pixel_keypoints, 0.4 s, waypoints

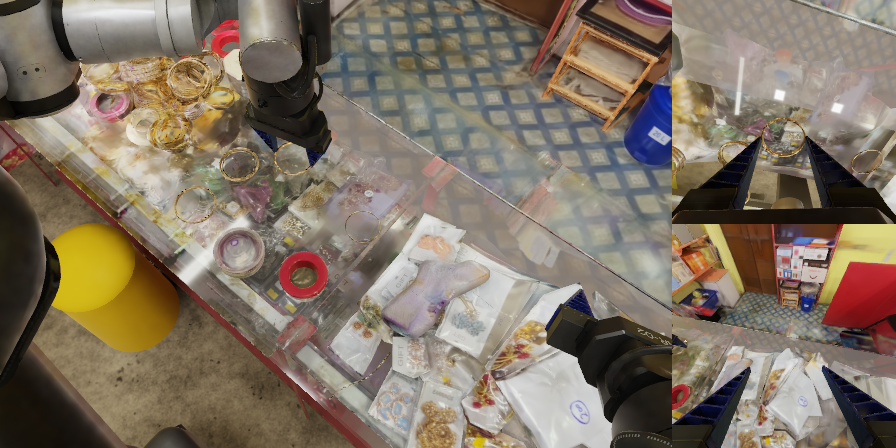R 282 90 474, 33 -38 87, 90 40 -17, 103. L -68 -113 815, 5 37 93, 90 38 -20, 65. Camera 697, 0 -46 -89

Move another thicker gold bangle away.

L450338514481412514441388511
